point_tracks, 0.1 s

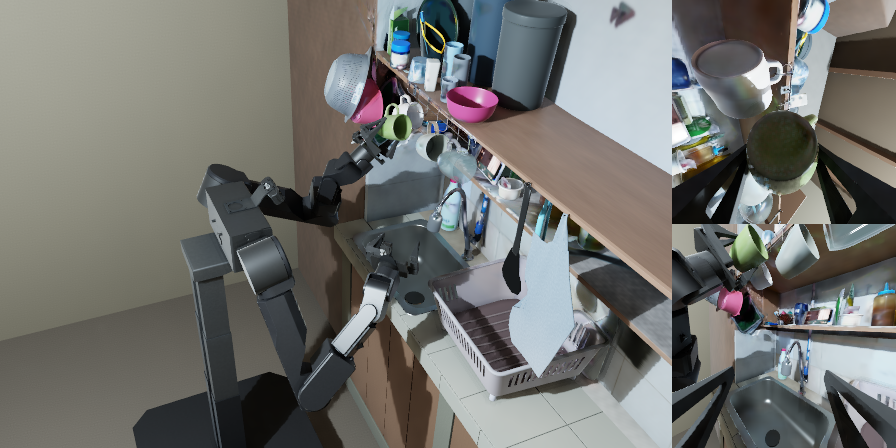R 177 48 1803, 39 -76 52, 91 23 -34, 99. L 155 -270 1839, 71 -68 -18, -64 -51 -57, 69. Base. Camera 1518, 0 -83 -56
0: (384.9, 276.1, 1.741)
1: (380.0, 236.2, 1.823)
2: (420.5, 246.6, 1.783)
10: (360.3, 158.1, 1.861)
11: (381.3, 118.9, 1.814)
12: (399.9, 137.6, 1.865)
base: (0.000, 0.000, 0.000)

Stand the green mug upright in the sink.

0: (384.3, 273.0, 1.745)
1: (376.1, 233.6, 1.828)
2: (417.4, 242.2, 1.794)
10: (352.9, 167.9, 1.879)
11: (376.2, 132.8, 1.826)
12: (392.4, 148.9, 1.865)
base: (0.000, 0.000, -0.001)
